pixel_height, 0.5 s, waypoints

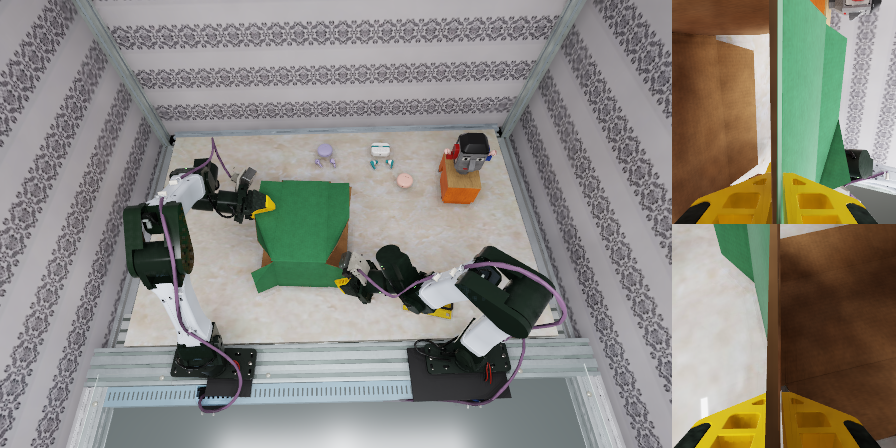R -3 899 338, -87 45 19, 25 9 96, 2. L -182 806 507, 94 34 7, 34 -94 -2, 3. Camera 956, -1 87 49, 100 1 0

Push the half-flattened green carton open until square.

R341277057509505498498 L271208146497501501497
